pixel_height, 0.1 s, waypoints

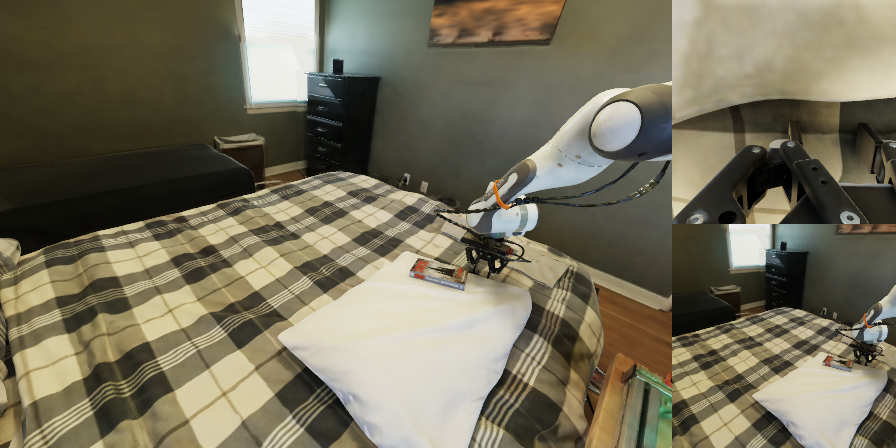R 557 617 717, 8 99 -11, -65 13 74, 44. Camera 710, 3 52 86, 100 -5 0

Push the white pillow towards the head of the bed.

R480276094500500500499
